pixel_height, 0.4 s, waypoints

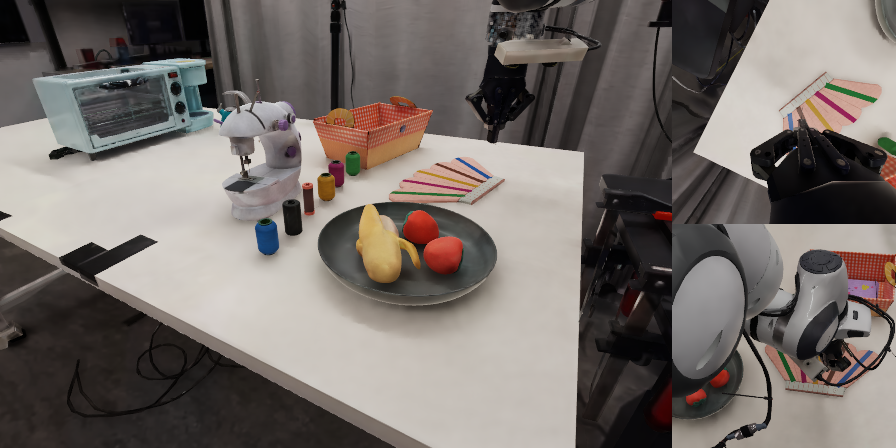R 305 218 730, -1 100 1, -99 -1 -10, 1. Camera 320, -1 49 87, 100 3 0

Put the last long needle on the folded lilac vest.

R415105137501561503499
